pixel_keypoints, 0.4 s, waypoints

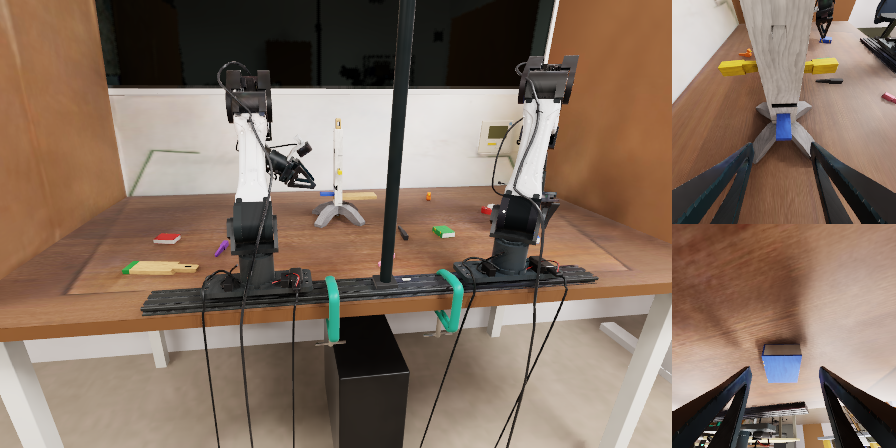R 523 1 960, -3 99 11, 99 5 -16, 70. L -75 -124 1055, 85 45 29, 12 36 -92, 59. Camera 378, 0 -93 -36

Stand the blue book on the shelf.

R696441497674506498706509500 L439408500476443500474433500
